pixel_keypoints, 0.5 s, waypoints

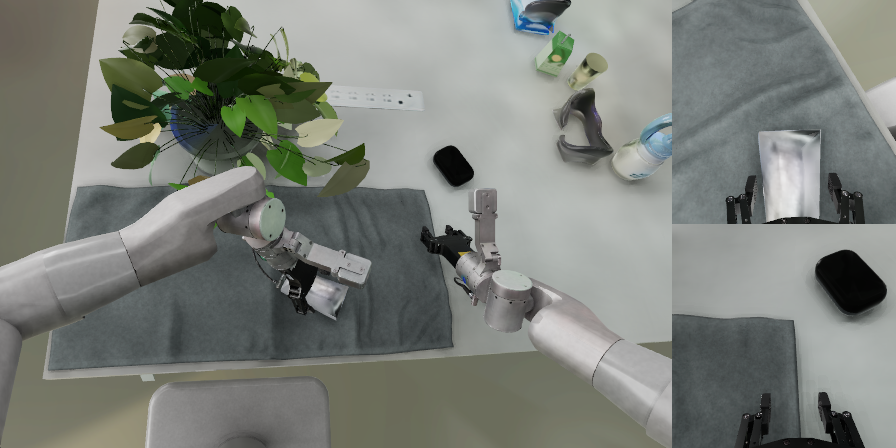R 212 18 944, -23 -42 88, 97 -5 23, 45. L -37 119 845, 33 51 79, -35 85 -40, 70. Camera 860, 19 -37 -91

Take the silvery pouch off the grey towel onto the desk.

R626558512587517511613515510 L452556517469631516486566515
